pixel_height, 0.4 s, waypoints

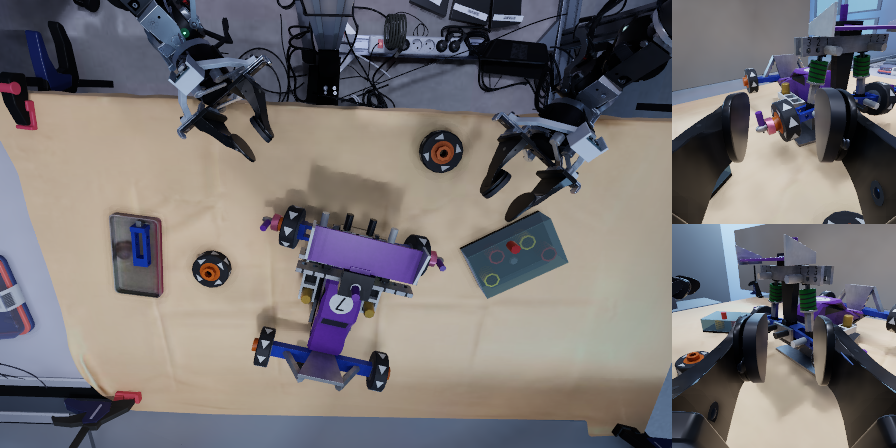R -119 506 -69, 57 -31 -76, -80 1 -60, 31. L 221 506 -148, -59 -31 -74, -78 0 62, 44. Camera 679, -2 94 -34, 100 2 0

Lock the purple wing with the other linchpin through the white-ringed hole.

done
